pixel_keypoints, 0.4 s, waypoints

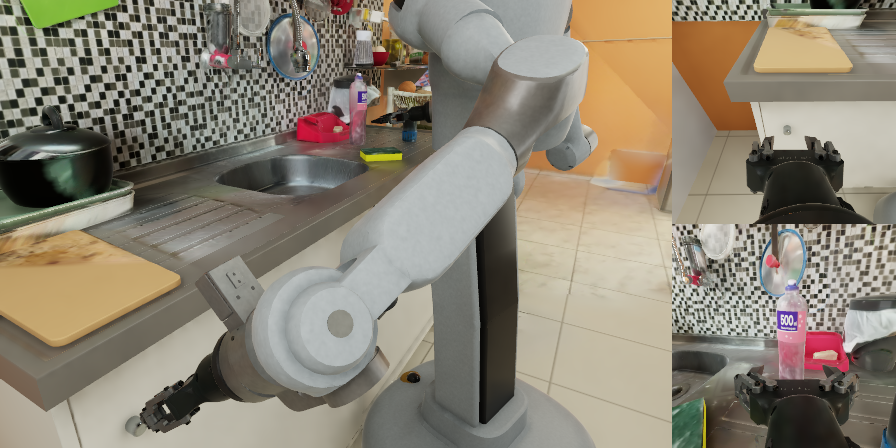R 135 -358 1490, -92 4 39, 35 -35 87, 102. L -204 213 520, -66 45 60, 52 -31 80, 57. Camera 304, 0 -93 -37

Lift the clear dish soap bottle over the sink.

R568340505529351505539344505 L370748527348753519298811528
